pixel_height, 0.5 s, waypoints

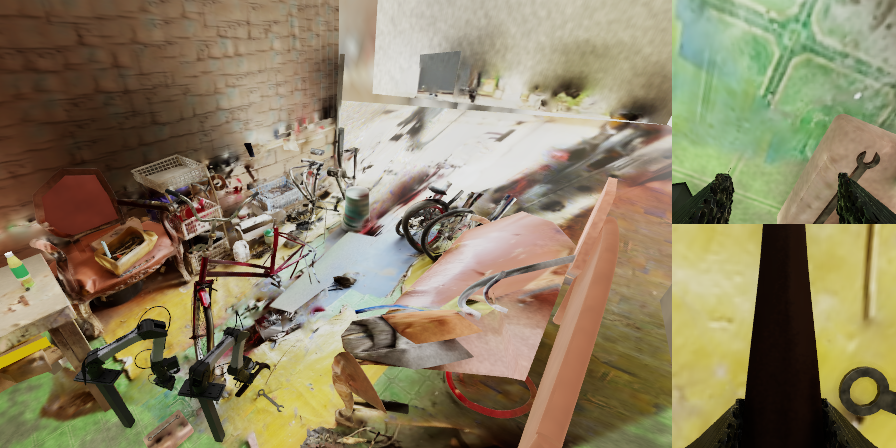R -544 1925 1213, 13 92 36, 96 -3 -28, 35. L -996 1842 1114, 0 100 -1, 95 0 -31, 52. Camera 2013, 0 53 85, 100 0 0

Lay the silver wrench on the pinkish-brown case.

R245394039471499511465 L167384178500494500501
